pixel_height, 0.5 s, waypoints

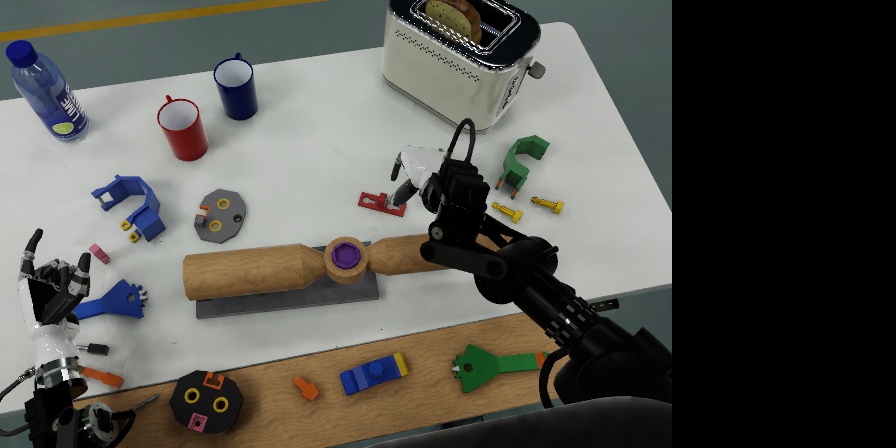R 92 809 491, -70 70 16, 21 -1 98, 33, tips -59 122 177, -65 178 194, -64 126 142, -82 132 131, -102 138 120. L -375 710 337, 33 -58 75, -80 25 55, 92, tips 17 99 181, 14 222 182, 28 136 142, 50 141 136, 71 145 129. Camera 867, 0 89 46, 100 0 0

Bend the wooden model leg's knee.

R389190052500500500497
